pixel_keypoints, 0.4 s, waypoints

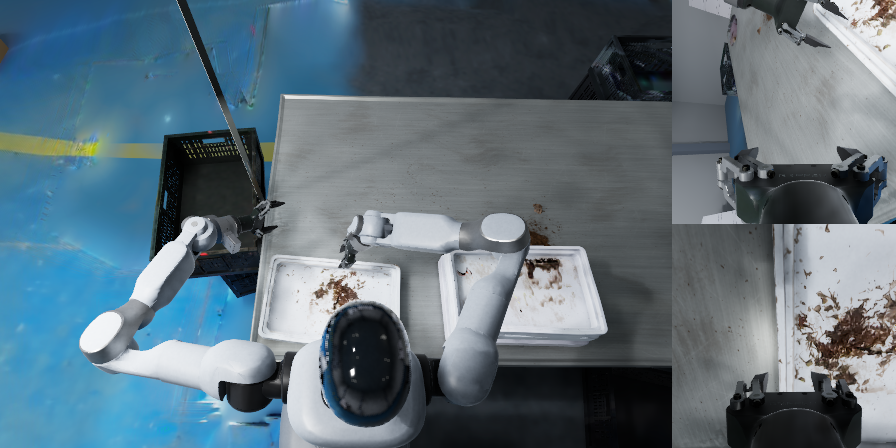R 17 124 1382, -31 40 86, -9 89 -44, 56. L -183 -31 1323, 71 -21 67, -32 75 58, 101. Camera 1377, 0 -45 -89

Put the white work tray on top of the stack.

R509533511501535512499568508 L415497500442508502450464498
